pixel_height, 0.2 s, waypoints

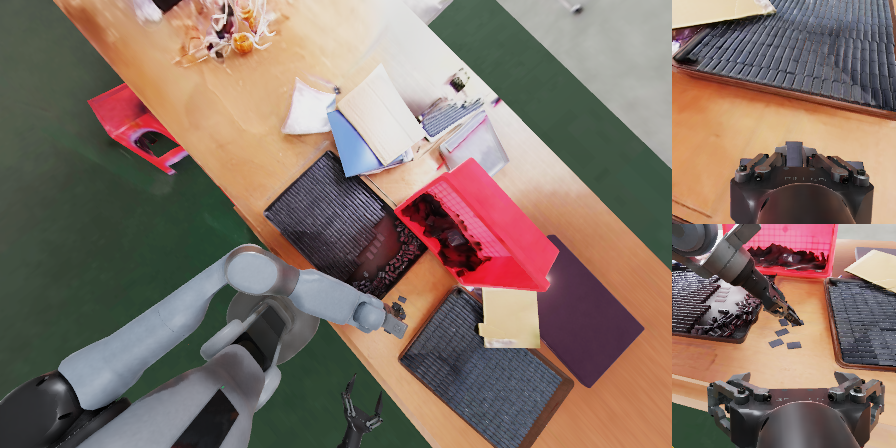R 123 724 -473, 44 59 67, 83 1 -56, 103. L 277 814 -291, 59 75 -30, -45 0 -89, 20. Camera 829, 1 100 10, 100 -1 0

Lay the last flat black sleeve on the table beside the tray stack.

L403317022500500500540
